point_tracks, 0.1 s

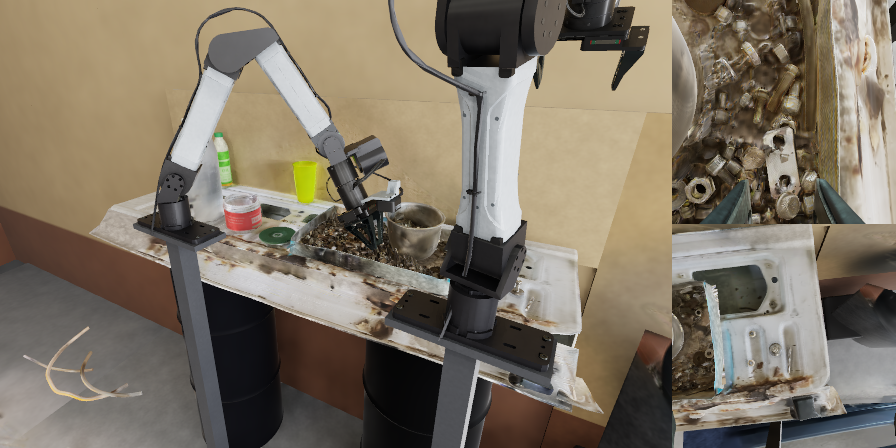R 364 -221 579, 28 64 72, 83 22 -52, 98. L 87 38 849, 43 90 8, -52 32 -80, 29. Camera 440, 0 -92 -40
0: (591.4, -5.5, 0.493)
1: (532.9, 78.2, 0.610)
2: (622.6, 80.0, 0.549)
10: (352.2, 192.4, 0.840)
11: (370.2, 245.1, 0.830)
12: (379.8, 237.3, 0.869)

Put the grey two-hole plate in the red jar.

0: (591.4, -5.6, 0.493)
1: (532.8, 78.1, 0.610)
2: (622.6, 79.9, 0.549)
10: (351.8, 195.9, 0.842)
11: (369.0, 248.7, 0.832)
12: (378.4, 241.2, 0.870)
